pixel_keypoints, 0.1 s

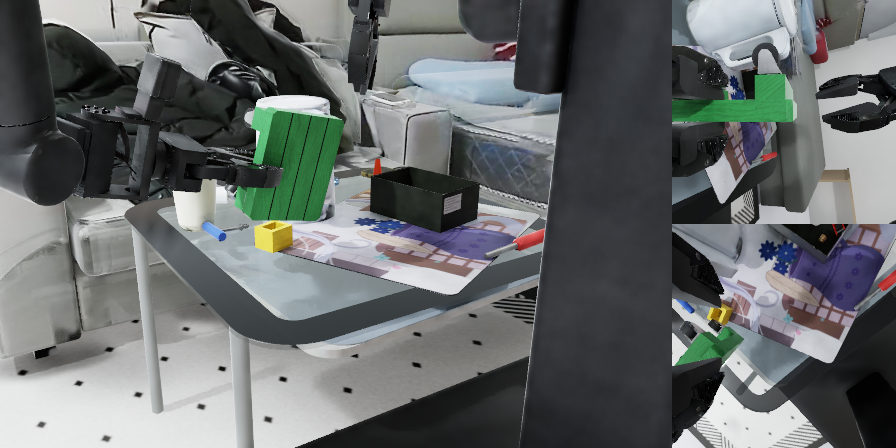R 37 -201 944, -10 98 16, -16 14 -98, 57. L -99 -77 884, 75 1 66, 60 38 -70, 22. Camera 387, 0 -94 -33

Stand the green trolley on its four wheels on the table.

R531177502528300512513300513 L349414480431425491423421474
